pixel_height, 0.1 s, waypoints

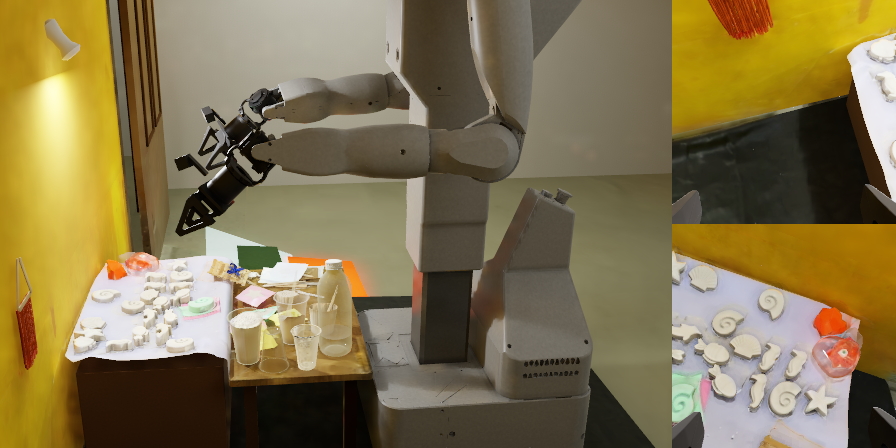R -339 530 1947, -75 65 -15, -37 -21 91, 77. L -293 521 1418, -71 70 -6, 7 15 99, 75. Base. Camera 940, 0 34 94, 100 0 0

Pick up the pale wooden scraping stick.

R213167389506480498489 L194226407501511494499 B500500500
